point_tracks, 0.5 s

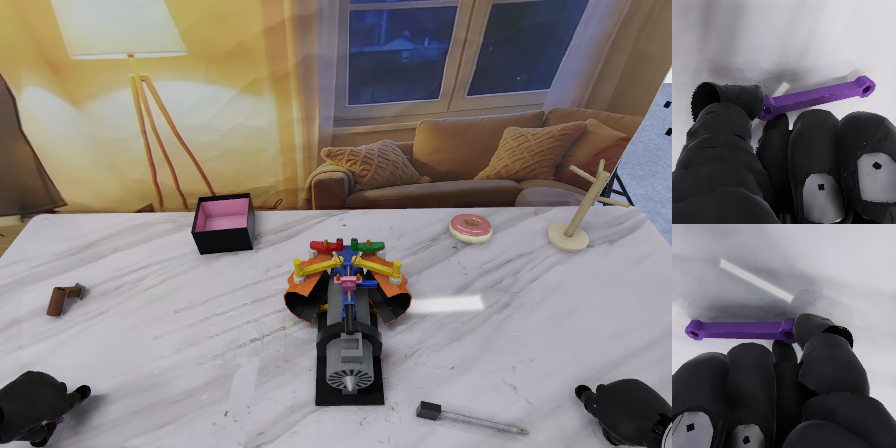R 433 321 641, 3 71 71, -13 70 -70, 12, tips -50 -118 188, -39 -137 194, -50 -116 104, -25 -109 113, -14 -106 108. L -459 322 654, 5 71 70, 14 -70 70, 13, tips -15 125 205, -5 134 201, -23 116 122, -2 109 119, 11 106 111. Camera 703, -2 -71 -70
0: (638.3, 390.1, 0.556)
1: (597.1, 409.9, 0.652)
2: (603.8, 430.3, 0.630)
3: (-0.050, -0.118, 0.188)
4: (-0.039, -0.137, 0.194)
5: (-0.050, -0.116, 0.104)
6: (-0.025, -0.109, 0.113)
7: (-0.014, -0.106, 0.108)
10: (16.1, 387.0, 0.570)
11: (66.8, 407.2, 0.665)
12: (54.5, 427.6, 0.643)
13: (-0.015, 0.125, 0.205)
14: (-0.005, 0.134, 0.201)
15: (-0.023, 0.116, 0.122)
16: (-0.002, 0.109, 0.119)
17: (0.011, 0.106, 0.111)

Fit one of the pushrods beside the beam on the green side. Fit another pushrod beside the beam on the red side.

0: (641.9, 379.6, 0.537)
1: (599.9, 404.6, 0.629)
2: (604.3, 417.7, 0.616)
10: (25.1, 359.0, 0.542)
11: (74.7, 386.8, 0.634)
12: (66.4, 399.3, 0.621)
